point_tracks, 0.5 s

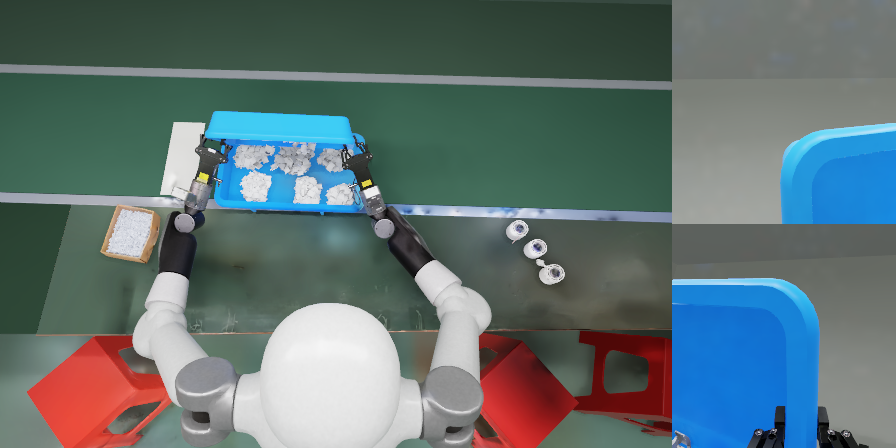R 39 -224 1111, -37 -90 -21, 93 -37 -7, 25. L -325 -241 1104, 37 -91 -18, 93 37 3, 25. Camera 1246, 0 -33 -94
0: (365.6, 183.1, 1.137)
1: (342.6, 146.1, 1.113)
2: (357.6, 140.0, 1.110)
10: (204.7, 177.2, 1.126)
11: (225.6, 139.6, 1.104)
12: (210.4, 133.5, 1.103)

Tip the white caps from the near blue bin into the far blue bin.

0: (364.5, 190.3, 1.146)
1: (345.8, 153.5, 1.100)
2: (352.6, 150.8, 1.098)
10: (205.9, 186.4, 1.140)
11: (220.1, 148.5, 1.098)
12: (213.1, 145.8, 1.096)
